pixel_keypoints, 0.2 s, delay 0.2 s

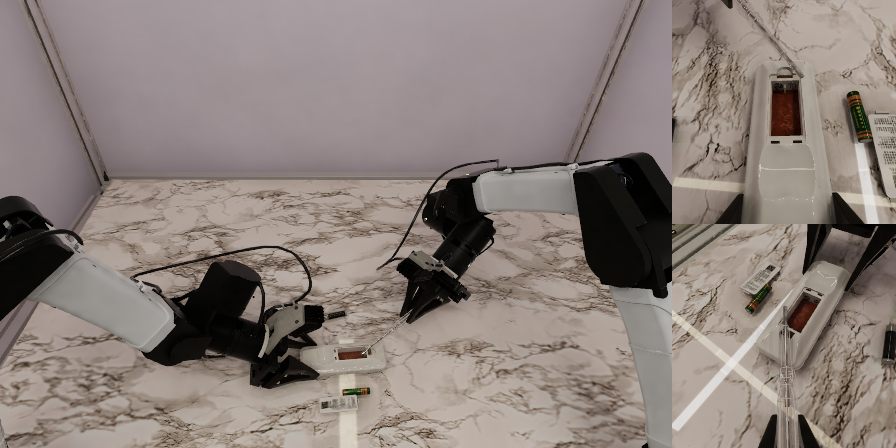R 119 148 716, -61 79 2, -61 -49 62, 13. L -41 216 696, 81 39 44, 10 64 -76, 51. Camera 628, 1 -76 -64

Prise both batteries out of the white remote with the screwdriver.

R665549486612626509604614500 L407671500475714523474690479
